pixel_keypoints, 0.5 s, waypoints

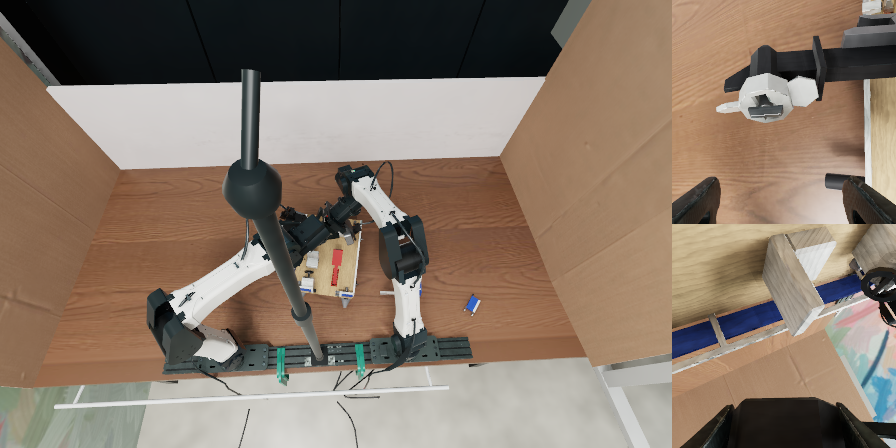R -62 31 938, -72 62 31, 11 55 -83, 49. L -152 50 861, -28 -10 95, 90 30 30, 62. Camera 1010, 0 -52 -86

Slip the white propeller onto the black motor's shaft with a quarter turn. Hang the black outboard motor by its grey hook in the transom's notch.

R510475506482511492482517532 L410521498436519490411507518
